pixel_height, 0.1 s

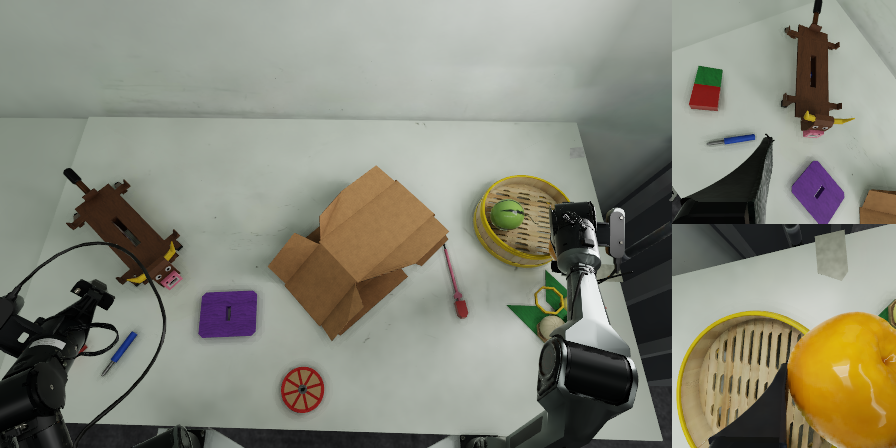R 470 815 328, 42 89 15, -13 22 -97, 78. L -415 644 152, -31 74 60, 62 -33 71, 100. Camera 943, -1 91 43, 100 2 0

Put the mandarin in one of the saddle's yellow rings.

R565264125496488493494 L077313300
